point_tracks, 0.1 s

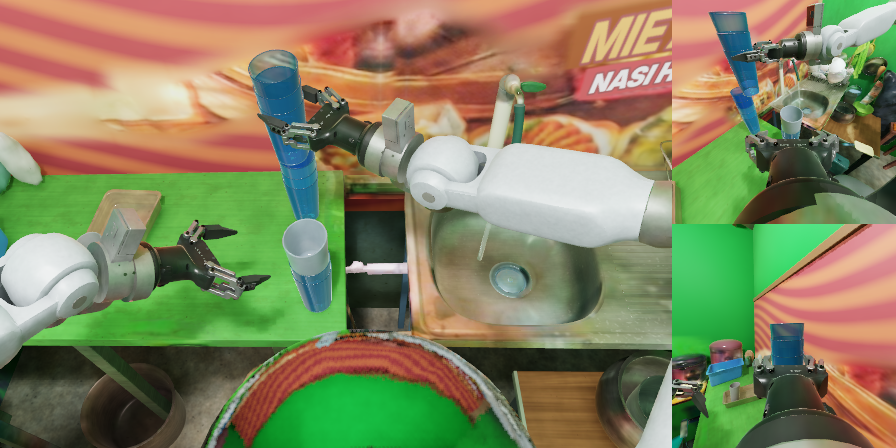R -95 -194 821, -82 -43 38, 57 -70 43, 72. L -129 46 814, 68 -6 73, 58 65 -49, 101. Camera 936, -6 -58 -82
0: (338.3, 129.2, 0.775)
1: (257.6, 119.4, 0.801)
2: (293.5, 84.7, 0.840)
10: (184.9, 262.2, 0.727)
11: (273.5, 280.5, 0.784)
12: (234.7, 228.1, 0.843)

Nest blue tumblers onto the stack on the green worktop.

0: (336.9, 120.0, 0.781)
1: (260.3, 106.3, 0.809)
2: (289.7, 78.9, 0.842)
10: (188.0, 264.1, 0.724)
11: (277.1, 282.2, 0.780)
12: (237.9, 229.4, 0.840)
